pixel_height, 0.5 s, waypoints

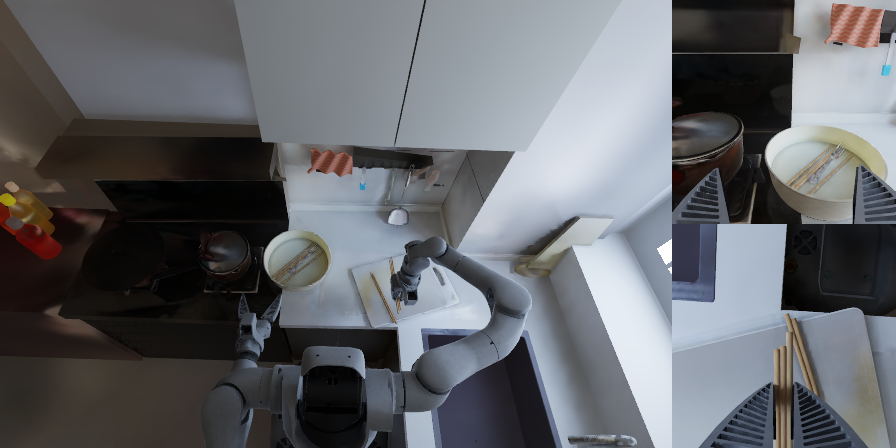R 278 1320 550, -2 100 -1, -100 -2 -6, 16. L -236 1176 492, 2 33 94, 100 -3 -1, 119. Camera 1412, 2 82 57, 100 -2 0

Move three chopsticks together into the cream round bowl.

R350282128502531510496
